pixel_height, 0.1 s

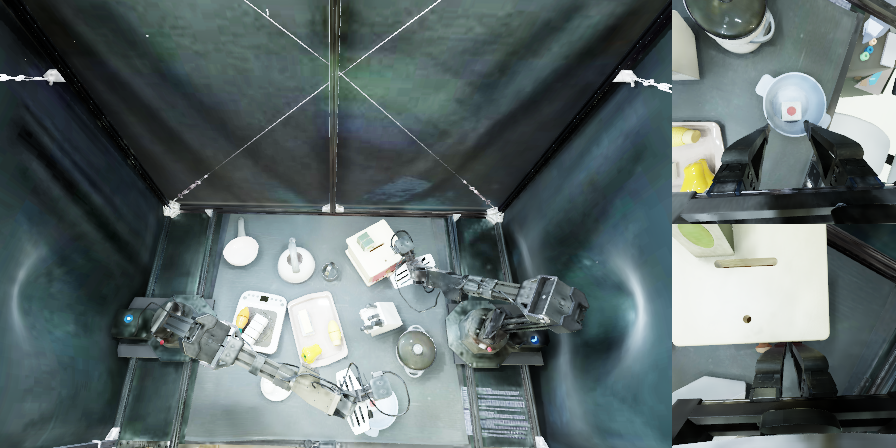R 218 1177 414, -27 85 46, 86 1 50, 0. L 89 1145 19, 44 90 2, 31 -13 -94, 50. Camera 1237, 1 90 44, 100 -1 0

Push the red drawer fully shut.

L364402096499501499501
